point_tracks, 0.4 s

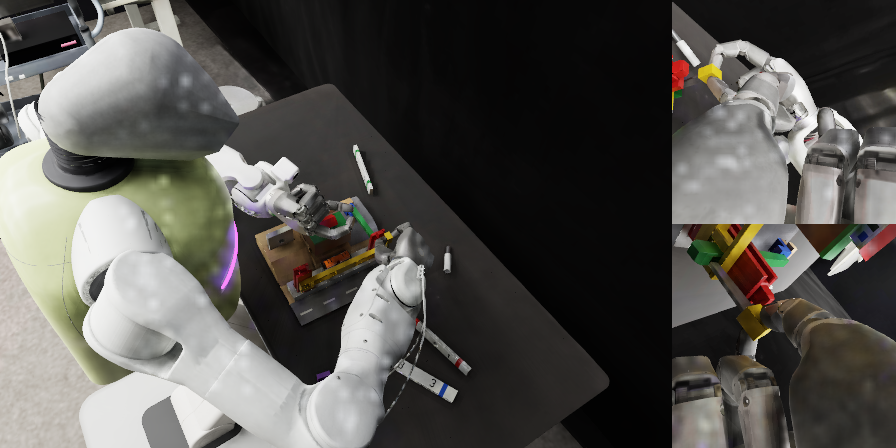R 118 29 1094, -31 -14 94, -90 37 -24, 11, tips -38 -83 195, -35 -100 194, -20 -74 103, 1 -77 96, 20 -84 87. L 28 -22 989, 98 -16 -7, 3 53 -85, 33, tips -47 72 200, -44 113 200, -20 74 102, 0 76 96, 18 82 86. Camera 1023, 0 -60 -80
0: (412.2, 246.5, 0.981)
1: (394.0, 234.3, 1.098)
2: (382.0, 239.5, 1.090)
3: (-0.038, -0.083, 0.195)
4: (-0.035, -0.100, 0.194)
5: (-0.020, -0.074, 0.103)
6: (0.001, -0.077, 0.096)
7: (0.020, -0.084, 0.087)
10: (292.0, 222.9, 0.997)
11: (350.2, 220.0, 0.967)
12: (348.8, 206.9, 1.012)
13: (-0.047, 0.072, 0.200)
14: (-0.044, 0.113, 0.200)
15: (-0.020, 0.074, 0.102)
16: (0.000, 0.076, 0.096)
17: (0.018, 0.082, 0.086)

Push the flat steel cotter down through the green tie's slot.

0: (410.6, 244.8, 0.984)
1: (390.4, 233.7, 1.099)
2: (382.7, 237.1, 1.094)
4: (-0.035, -0.101, 0.194)
10: (292.0, 222.9, 0.997)
11: (350.2, 220.4, 0.966)
12: (348.8, 206.5, 1.013)
13: (-0.046, 0.072, 0.200)
14: (-0.044, 0.112, 0.200)
